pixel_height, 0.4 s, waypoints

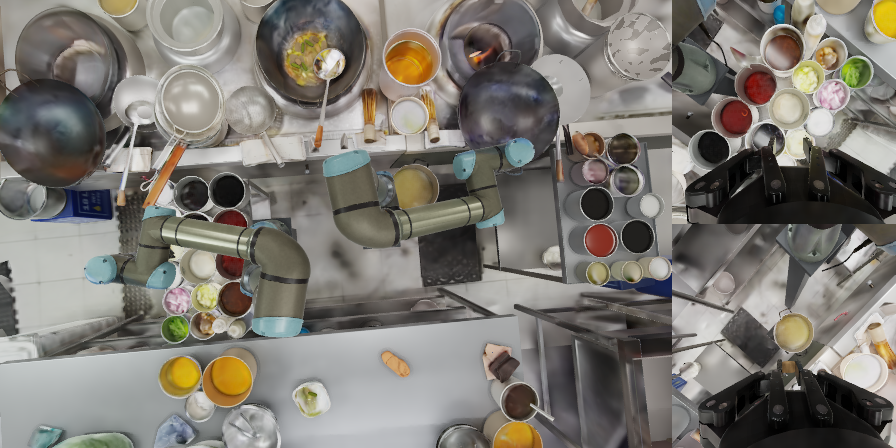R 523 1105 232, 1 100 1, -73 0 68, 23. L -578 1106 -84, 0 100 0, -74 0 -67, 47. Camera 1349, 3 100 4, 100 -3 0

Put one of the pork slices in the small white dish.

R484220243500566500478 L167216243500559500499
